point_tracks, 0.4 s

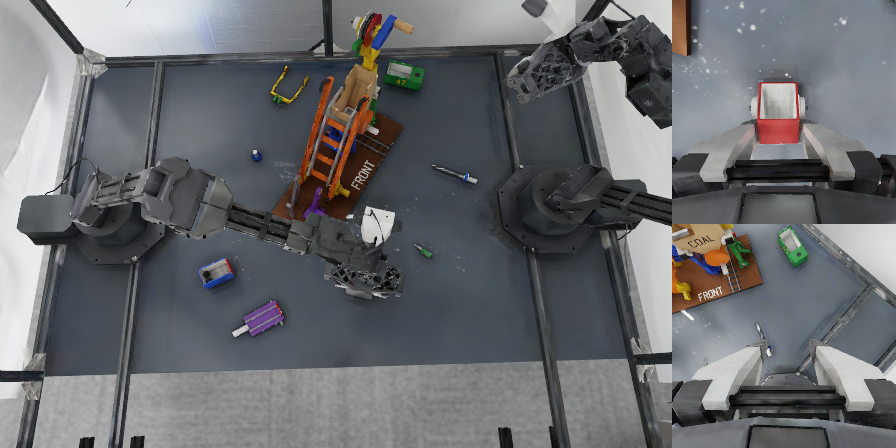R 319 -257 779, -32 -9 94, 74 -65 19, 45. L 52 124 937, 0 29 96, 97 23 -7, 40. Camera 968, -1 -30 -95
0: (578.7, 57.1, 0.666)
1: (508.4, 85.9, 0.773)
2: (533.5, 63.8, 0.785)
10: (364.7, 273.1, 0.822)
11: (375.5, 287.5, 0.935)
12: (347.2, 280.6, 0.939)

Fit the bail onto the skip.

0: (578.8, 57.1, 0.666)
1: (508.2, 86.0, 0.773)
2: (533.6, 63.7, 0.785)
10: (364.0, 273.4, 0.815)
11: (366.1, 286.1, 0.929)
12: (356.6, 283.8, 0.930)
